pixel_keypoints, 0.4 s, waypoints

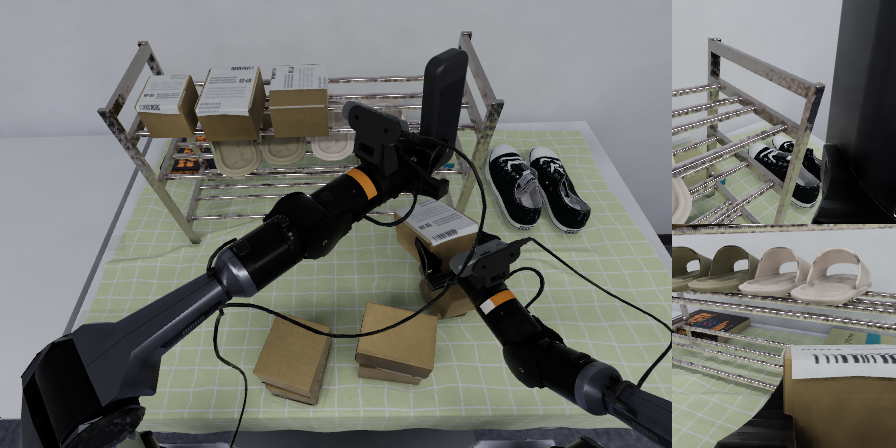R 182 19 610, -39 -70 60, 92 -34 20, 81. L 132 -111 497, 75 -51 42, 65 48 -58, 24. Camera 749, -3 -58 -82

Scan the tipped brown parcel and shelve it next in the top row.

R652601491588516459629490454 L539437491607382503596374475
